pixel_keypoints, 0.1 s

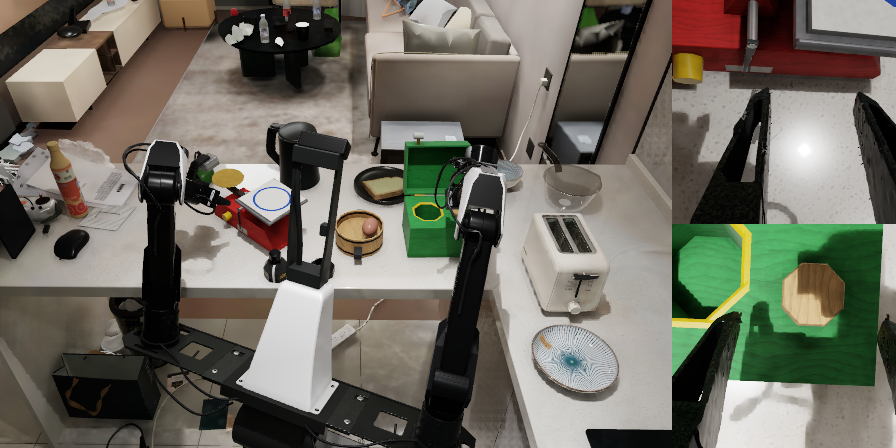R 326 -47 1386, 1 21 98, 100 -1 -1, 60. L -296 -61 1404, 58 20 79, 73 30 -62, 35. Camera 1003, -1 -77 -63

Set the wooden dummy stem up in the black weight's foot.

R635460509610479508638479508 L358450494403469488389460494
